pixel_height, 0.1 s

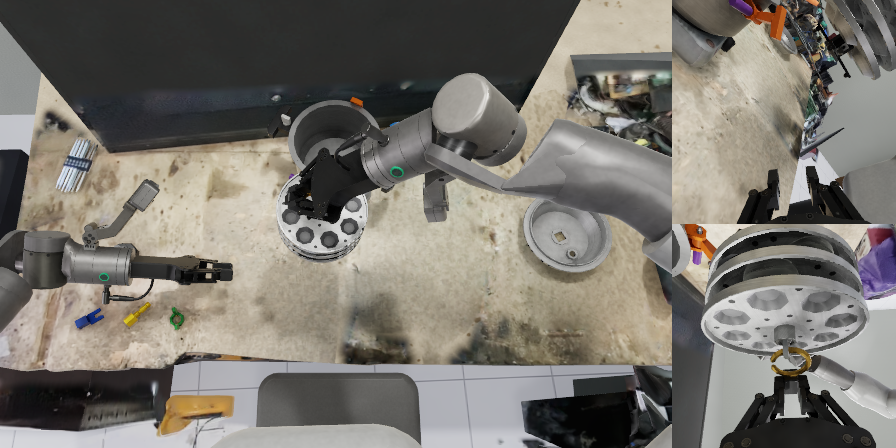R -51 558 237, -71 71 1, -1 -1 -100, 13. L -178 741 190, 97 26 0, 22 -84 -50, 26. Camera 849, 0 94 34, 100 0 0

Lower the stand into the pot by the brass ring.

R301174292501506499487 L226271108500500500499
